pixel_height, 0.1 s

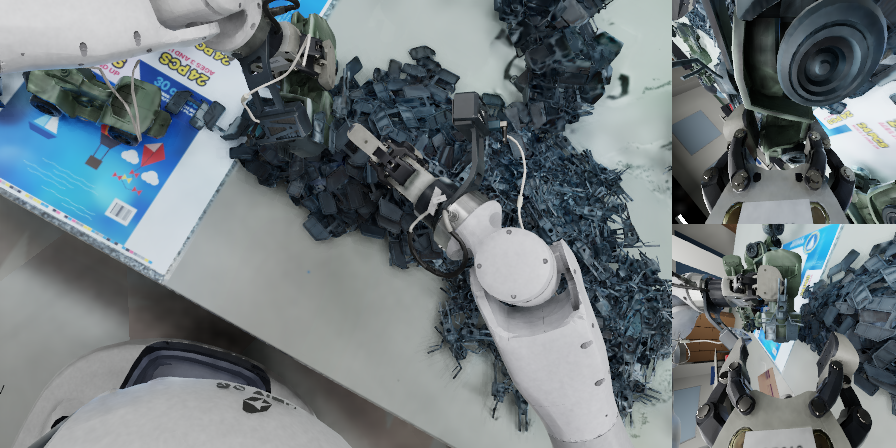R 196 689 279, -55 43 72, 65 76 4, 99. L 126 733 383, 64 77 4, -77 64 2, 62. Camera 882, 21 95 23, 98 -22 0

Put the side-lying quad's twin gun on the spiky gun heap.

R369143193500500500501 L310075149500500500460
